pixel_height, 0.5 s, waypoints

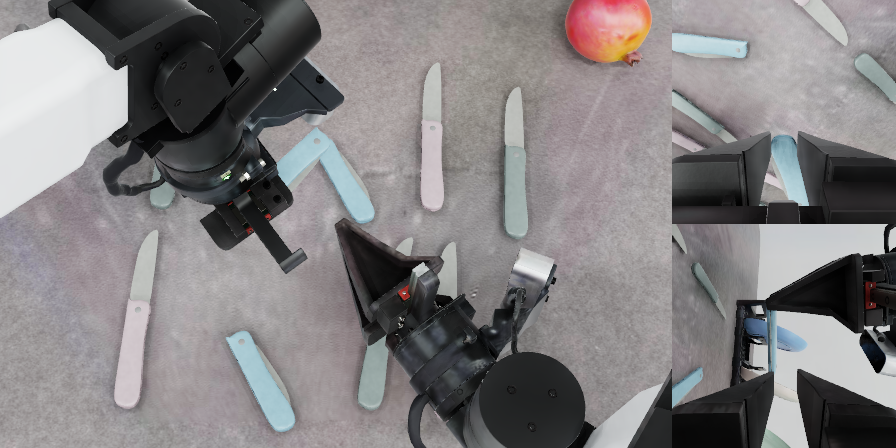R 20 591 254, -59 1 81, -1 -100 0, 17. L -60 595 280, 11 99 11, -58 -3 81, 19. Camera 723, 2 91 41, 100 -2 0

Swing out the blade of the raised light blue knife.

R317241130499502501500 L236214137499517497481
